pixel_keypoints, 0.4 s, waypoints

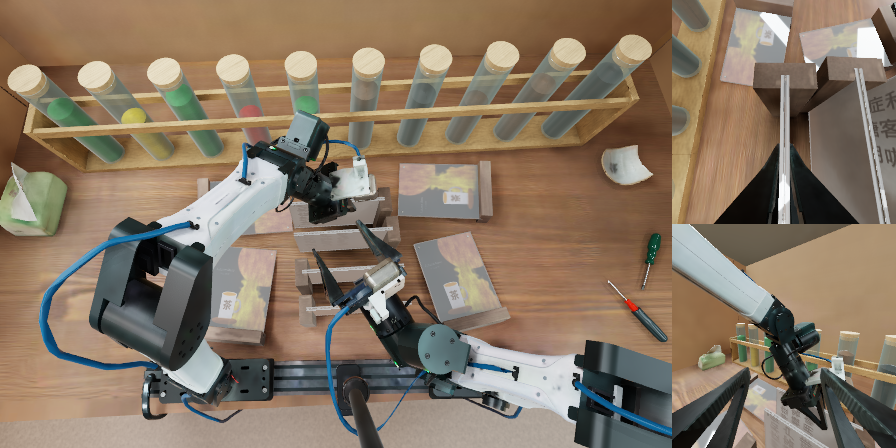R 6 27 538, -55 -84 5, 83 -53 16, 73. L 27 -35 725, 60 24 76, 6 94 -35, 6. Camera 786, 0 -31 -95

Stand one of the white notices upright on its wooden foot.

R550632500479553501529503499 L466408397511444415510429412
